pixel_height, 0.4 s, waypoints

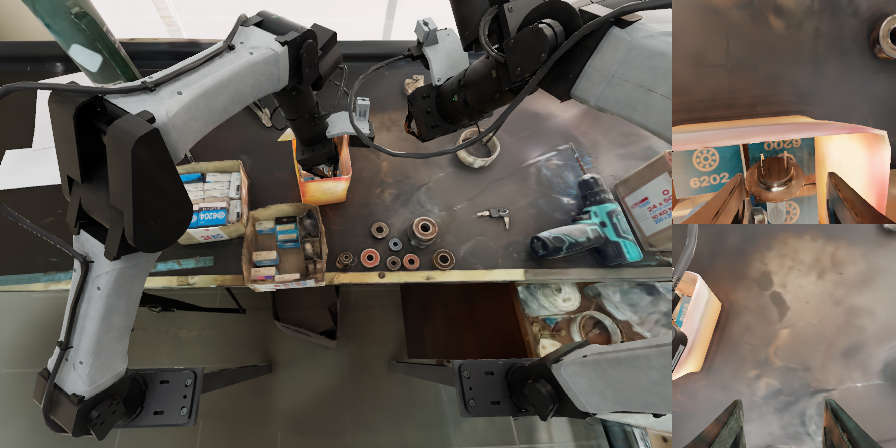R 142 356 338, -20 87 46, 92 0 40, 41. L -2 474 328, 34 93 -15, 6 -18 -98, 42. Camera 548, 2 91 41, 100 -2 0

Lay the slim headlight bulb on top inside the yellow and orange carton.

R422122192500500500500 L312142146518470499499
